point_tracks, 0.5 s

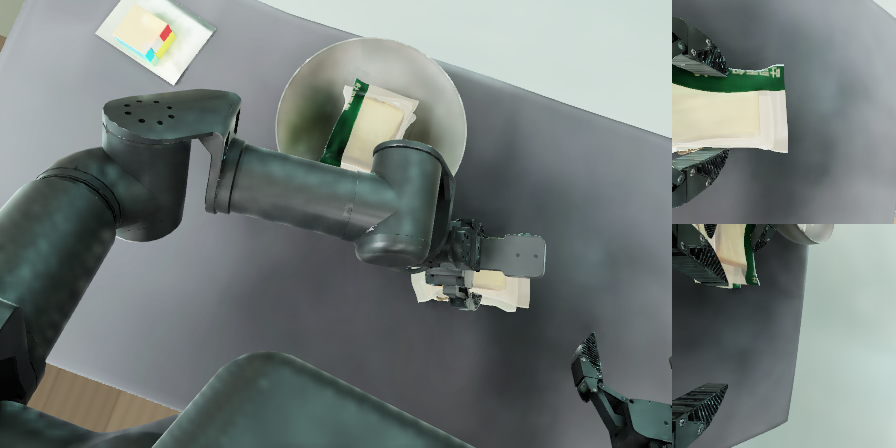R 389 152 749, 16 -68 72, 98 19 -4, 105. L 217 69 880, 46 18 87, -11 98 -15, 77. Camera 947, 0 -16 -99
0: (651.6, 423.1, 0.663)
1: (582.4, 329.8, 0.752)
2: (677.4, 348.2, 0.746)
10: (453.6, 258.2, 0.776)
11: (473.0, 299.7, 0.873)
12: (477.5, 237.7, 0.887)

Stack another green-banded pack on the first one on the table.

0: (651.5, 423.1, 0.663)
1: (582.2, 329.9, 0.752)
2: (677.1, 348.1, 0.747)
10: (451.4, 260.2, 0.790)
11: (470.7, 301.0, 0.887)
12: (475.2, 239.9, 0.902)
